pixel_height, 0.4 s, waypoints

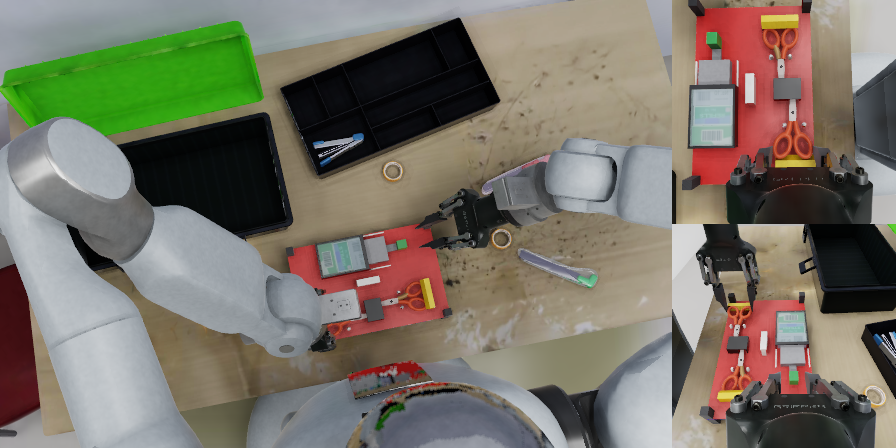R 138 1223 231, -65 75 -13, -19 1 98, 28. L -12 1280 100, 19 98 5, 19 1 -98, 50. Camera 1343, 0 98 20, 100 0 0

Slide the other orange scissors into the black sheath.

R423237119500500500501 L327324053502499487459
